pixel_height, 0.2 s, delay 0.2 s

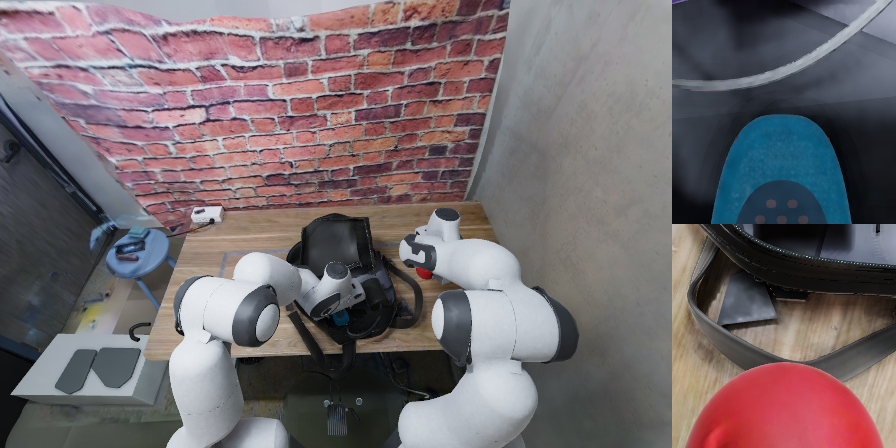R 304 961 604, 0 100 0, -31 0 95, 68. L -22 1089 498, -1 100 0, 91 1 42, 66. Camera 1165, -2 76 65, 100 3 0

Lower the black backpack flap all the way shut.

R428266204500500500495 L338303136500503500500
